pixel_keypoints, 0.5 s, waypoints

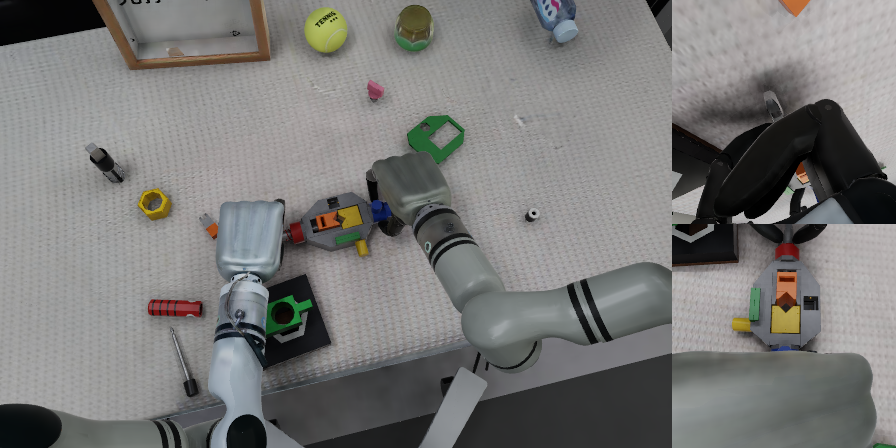R 62 -17 805, -48 41 77, -29 -91 31, 28, tips -16 97 110, -32 121 134, -29 87 77, -41 86 60, -60 81 54. L -80 19 793, 43 7 90, 5 -100 6, 14, tips 15 97 106, 40 110 135, 36 84 80, 49 85 63, 64 81 53. Camera 770, 0 -32 -95

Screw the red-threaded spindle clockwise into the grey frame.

R594422500545492505541473495t500500501i500500500 L393512498445495499443546497t501499503i501503501l500500500
